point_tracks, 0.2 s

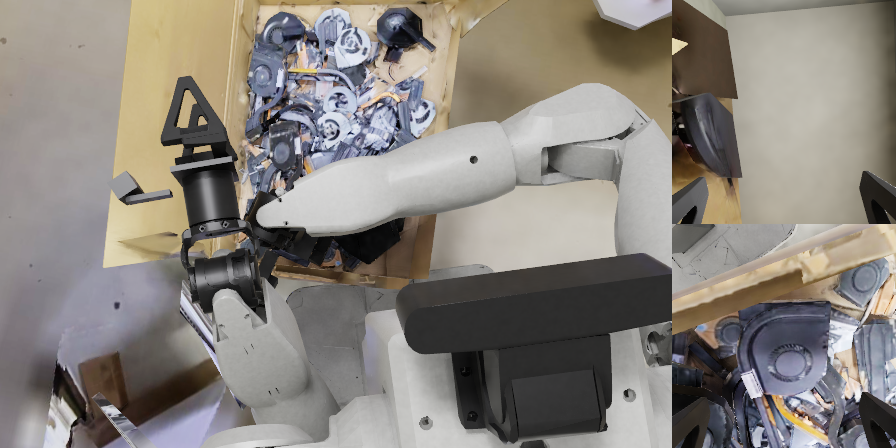R -66 14 1118, 9 10 99, -90 -41 13, 89. L -161 -140 782, -19 -97 12, 7 -14 -99, 89. Camera 1222, 0 -9 -100
0: (282.8, 224.9, 0.999)
1: (325.6, 246.3, 1.111)
2: (265.2, 218.7, 1.125)
10: (211.9, 203.1, 0.767)
11: (186.8, 84.4, 0.728)
12: (199.9, 114.8, 0.836)

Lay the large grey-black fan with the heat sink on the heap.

0: (281.9, 229.4, 1.025)
1: (324.2, 251.9, 1.135)
2: (265.6, 224.6, 1.151)
